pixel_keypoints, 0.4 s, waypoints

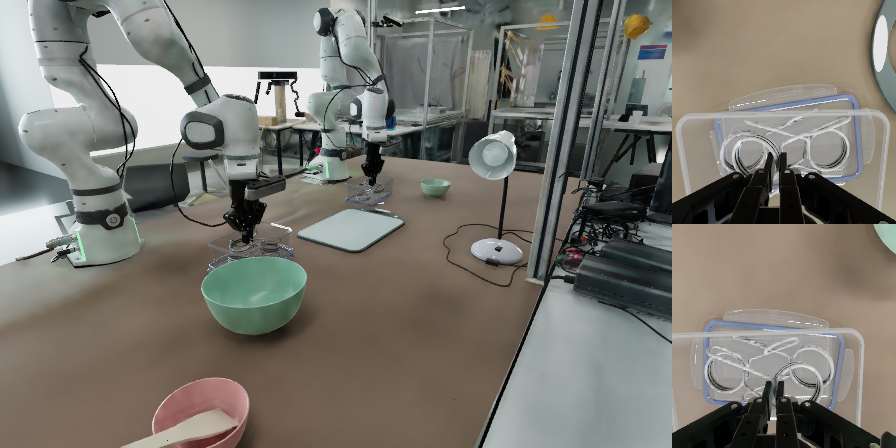R -231 37 1017, -2 93 35, -55 29 -78, 9. L 146 -168 1558, 0 92 39, -62 30 -72, 9. Camera 465, -1 -93 -36

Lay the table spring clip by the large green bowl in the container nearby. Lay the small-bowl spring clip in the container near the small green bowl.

R411455497420517503409525494 L537389498533436495539432501
